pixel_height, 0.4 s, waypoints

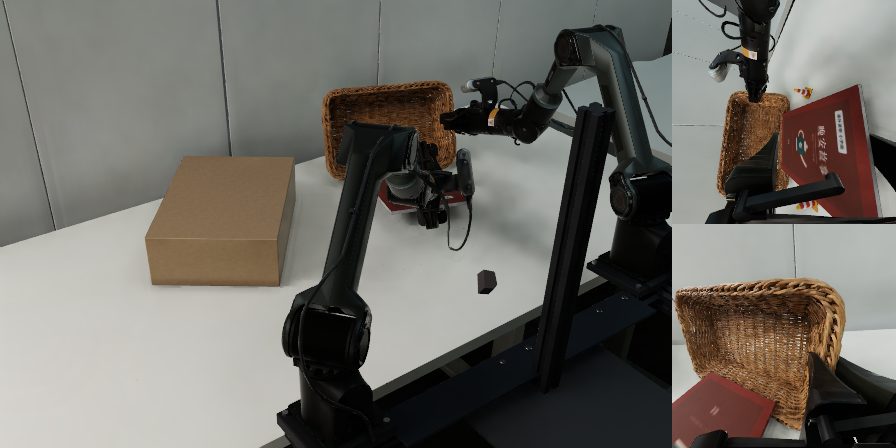R 252 703 1572, -64 27 72, 76 16 63, 12. L 193 727 1315, 30 42 85, 14 87 -48, 100. Camera 805, 0 53 85, 100 0 0

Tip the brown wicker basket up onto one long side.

R448117103500500499488 L432195054485500498501
